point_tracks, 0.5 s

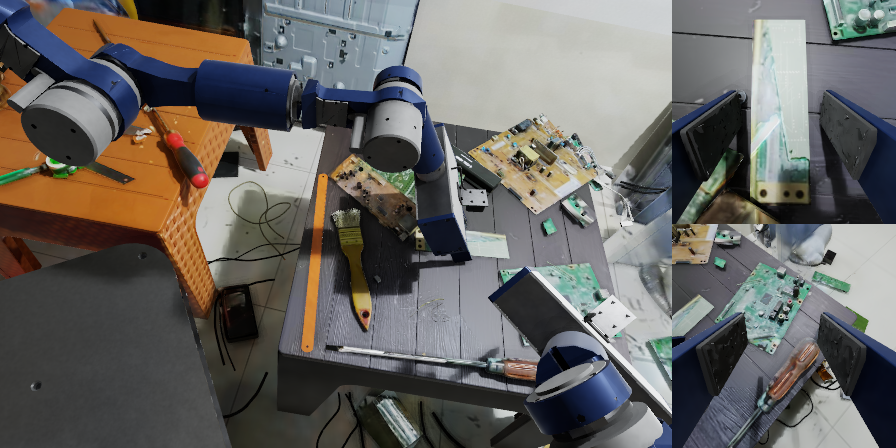R 278 124 493, 49 10 87, 57 72 -41, 55. L 192 21 663, 42 52 74, -6 83 -55, 59. Camera 567, 8 -54 -84
0: (575.5, 346.4, 0.389)
1: (550.9, 305.6, 0.508)
2: (602.2, 358.5, 0.478)
10: (440.7, 193.3, 0.574)
11: (462.0, 259.6, 0.641)
12: (456.9, 216.4, 0.684)

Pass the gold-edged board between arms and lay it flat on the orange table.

0: (575.6, 346.3, 0.389)
1: (550.7, 305.3, 0.508)
2: (602.5, 358.6, 0.477)
10: (441.2, 194.0, 0.575)
11: (462.6, 260.3, 0.642)
12: (457.5, 216.8, 0.685)
